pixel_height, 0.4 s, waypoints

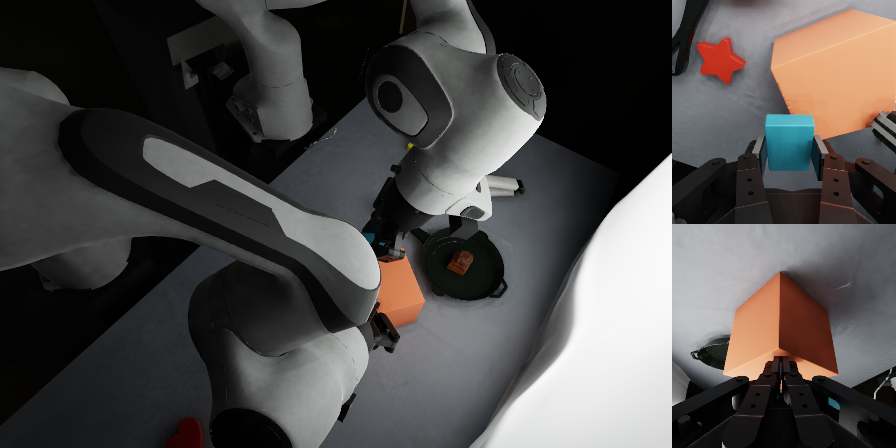R 50 581 222, 35 71 61, -87 0 50, 1. L 56 556 321, -37 93 2, -8 -1 -100, 38. Camera 701, 0 84 53, 100 0 0

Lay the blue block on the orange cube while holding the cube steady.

R369306119500500500499 L386251146501490500462
